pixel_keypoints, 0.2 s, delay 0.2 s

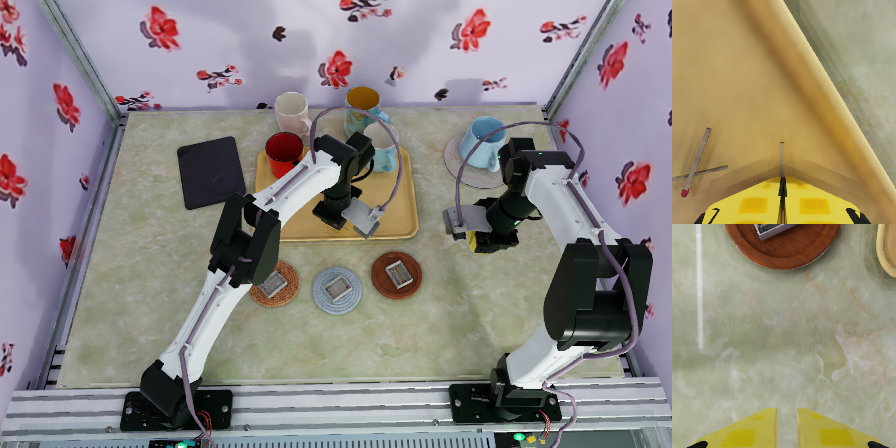R 275 38 946, -27 51 82, -11 -86 50, 9. L 7 -4 1090, 5 52 86, -54 73 -41, 1. Camera 955, 0 -51 -86

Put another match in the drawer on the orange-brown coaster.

R672480500640536502636521499 L496444466499492473502485470
